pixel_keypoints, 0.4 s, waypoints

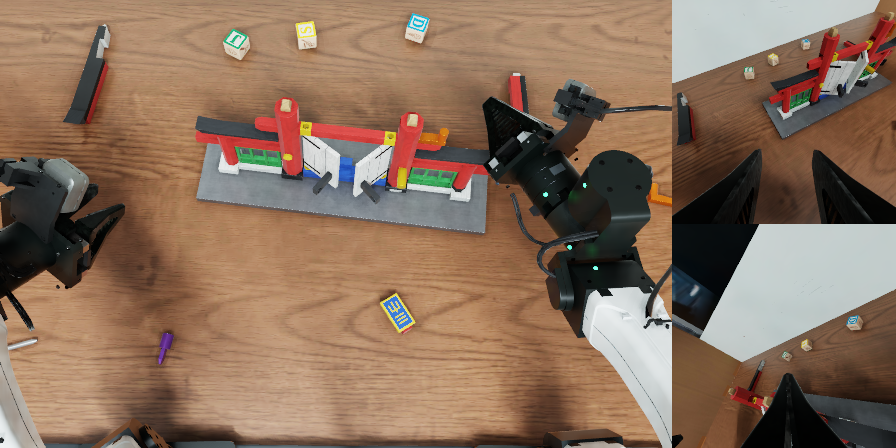R 181 -133 725, -46 -79 40, 66 -1 75, 0. L -264 -23 710, 51 -49 71, 80 56 -19, 41. Camera 885, 1 -33 -94

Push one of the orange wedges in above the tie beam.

R712476598640375580648371577 L175553500287490500250449499
